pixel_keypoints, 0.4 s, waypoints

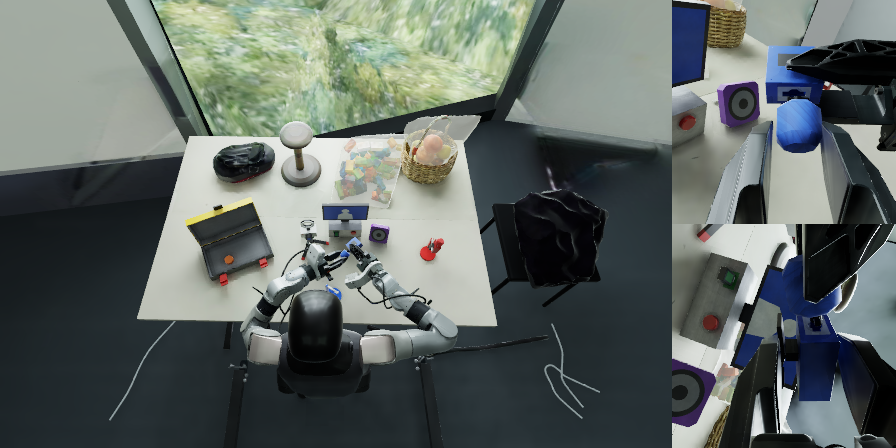R 56 79 1124, -54 -55 63, -35 -54 -77, 28. L 22 98 1118, 85 -42 32, 52 55 -65, 23. Camera 1193, 0 -47 -88

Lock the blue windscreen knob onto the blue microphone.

R541573500519539490516534510 L474571500509548508505542494
